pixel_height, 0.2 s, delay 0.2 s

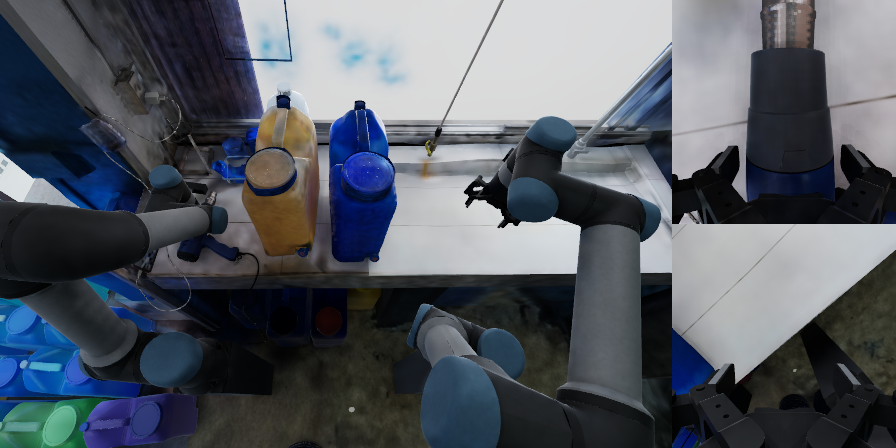R 397 712 421, -1 100 -1, 75 1 -66, 85. L -466 1004 537, -1 100 0, 99 1 -15, 85. Camera 1028, 1 88 48, 100 -1 0

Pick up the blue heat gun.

R484214316 L202227017500500500460
